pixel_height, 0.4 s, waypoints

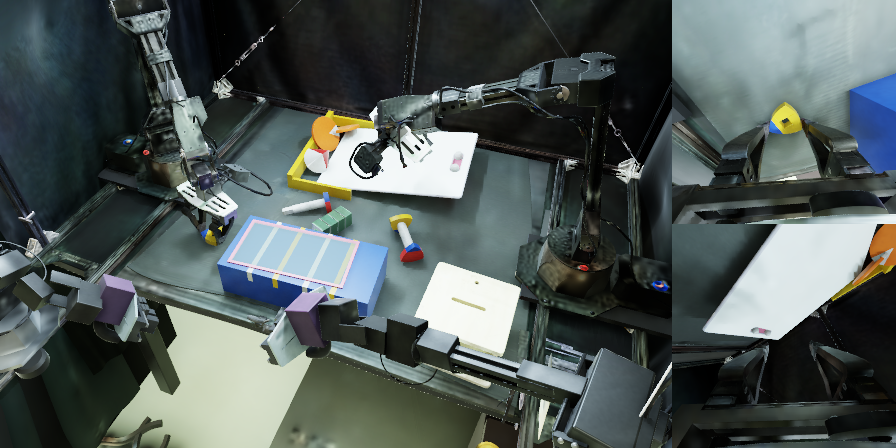R 167 643 958, 33 71 62, -62 -33 71, 62. L -282 787 803, 0 100 -2, 79 -1 -61, 49. Camera 800, 0 68 73, 100 0 0

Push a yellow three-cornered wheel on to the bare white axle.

R398143157495503510501 L208231028501501500456
